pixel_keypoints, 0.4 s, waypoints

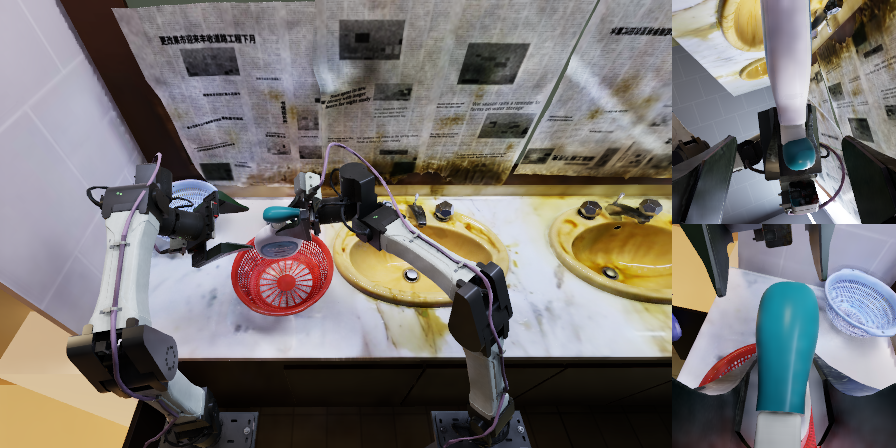R -125 1 753, -99 11 0, -10 -87 48, 35. L -203 11 725, 62 19 76, -18 -91 37, 86. Camera 888, 1 -65 -76

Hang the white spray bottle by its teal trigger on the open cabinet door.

R498490488445503498445492475 L356491500406473502410543498
